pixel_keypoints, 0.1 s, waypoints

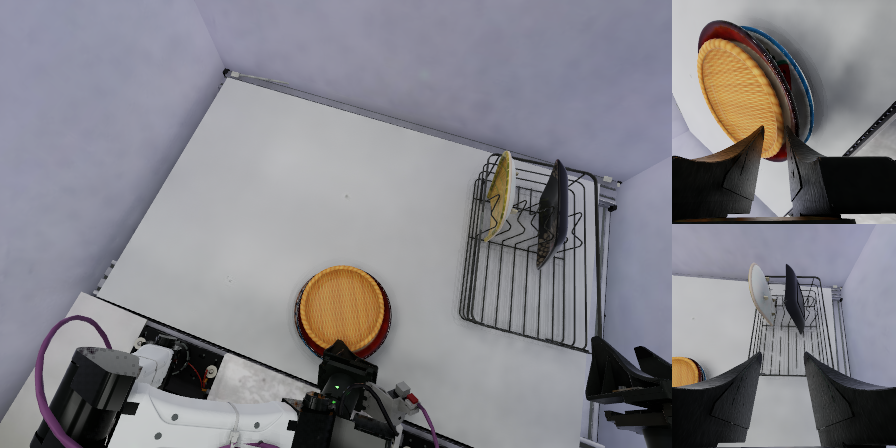R 355 155 382, 22 -80 56, 97 21 -9, 48. L 11 255 624, 35 -21 91, -9 96 25, 24. Camera 748, -1 -34 -94

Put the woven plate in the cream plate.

R821862500760678501814696501 L477780360505734386508696390
